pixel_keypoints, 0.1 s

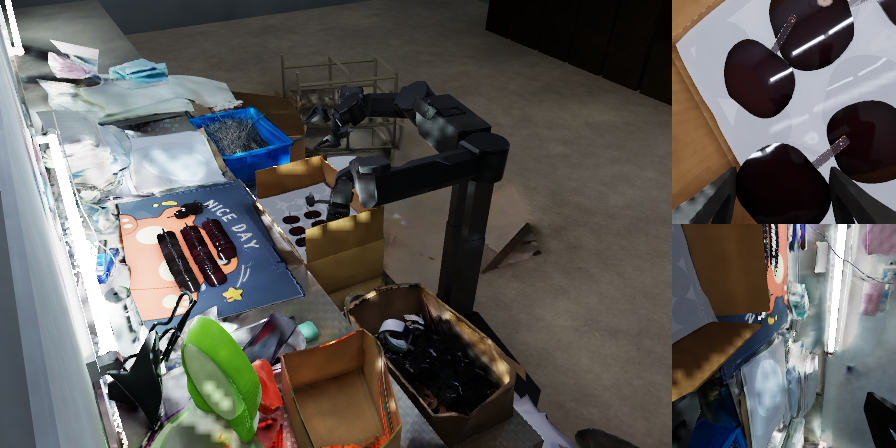R -81 -292 1983, -87 49 -7, -35 -70 -62, 99. L -8 27 1868, -20 93 32, 1 -32 95, 57. Camera 1116, 0 -83 -56

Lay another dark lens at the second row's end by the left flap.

R507340499483390501469343498 L506464508500512505499524510
